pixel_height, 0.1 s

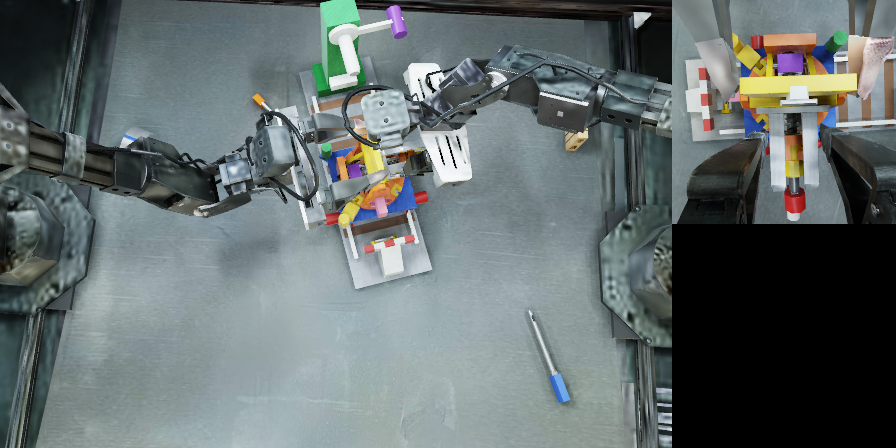R 90 813 298, -44 89 -9, -22 -1 97, 38. L 51 771 288, 97 -4 25, -25 0 97, 56. Camera 948, 1 97 25, 100 -1 0

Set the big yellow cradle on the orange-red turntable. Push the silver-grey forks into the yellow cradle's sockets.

R401156136500499500512 L372152175500500500459
